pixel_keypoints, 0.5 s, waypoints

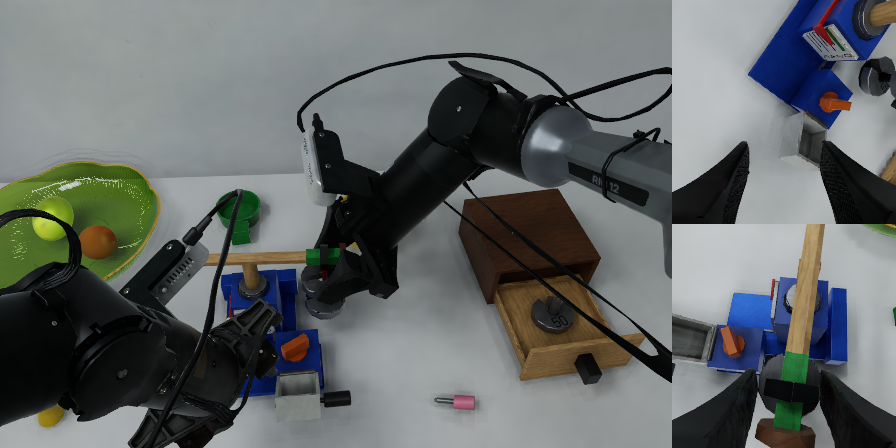R -12 51 579, -59 62 51, -16 -72 68, 44. L -82 143 488, 23 38 90, 66 -74 14, 49. Camera 540, -3 -69 -72

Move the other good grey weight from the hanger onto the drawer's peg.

R566454490496602494487536489 L340712500436695501378793499
